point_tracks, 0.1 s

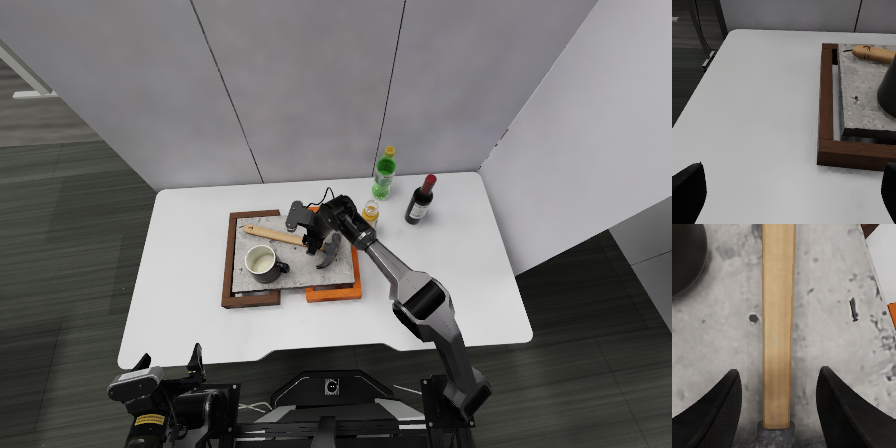R -76 33 847, -37 29 88, 25 -88 40, 42. L -350 281 635, -18 -51 84, 98 -17 11, 99. Camera 928, -1 -44 -90
0: (323.4, 223.1, 0.742)
1: (306.2, 245.4, 0.835)
2: (312.3, 225.9, 0.860)
10: (153.2, 415.0, 0.534)
11: (200.8, 349.8, 0.642)
12: (142.5, 361.9, 0.629)

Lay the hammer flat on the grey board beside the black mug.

0: (324.5, 221.7, 0.730)
1: (306.3, 244.6, 0.822)
2: (312.8, 224.9, 0.847)
